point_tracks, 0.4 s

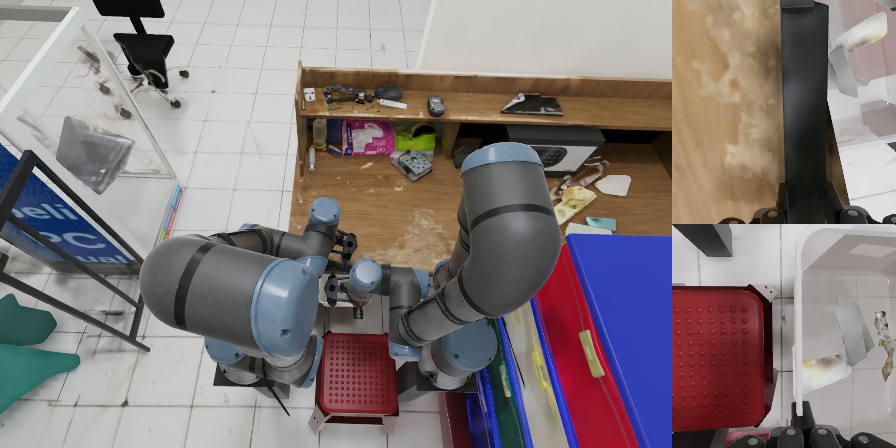R 64 251 1120, -2 43 90, 3 -90 43, 3. L -53 115 1118, -9 47 88, -25 84 -48, 27. Camera 1034, 2 -52 -86
0: (359.3, 293.6, 1.012)
1: (356.2, 306.8, 1.115)
2: (356.2, 299.6, 1.125)
10: (321.4, 244.2, 1.013)
11: (317.4, 267.0, 1.107)
12: (321.4, 253.7, 1.130)

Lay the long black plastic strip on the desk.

0: (359.3, 293.6, 1.012)
1: (356.2, 306.4, 1.116)
2: (356.2, 300.1, 1.125)
10: (321.4, 244.0, 1.006)
11: (318.3, 263.2, 1.106)
12: (320.0, 257.5, 1.116)
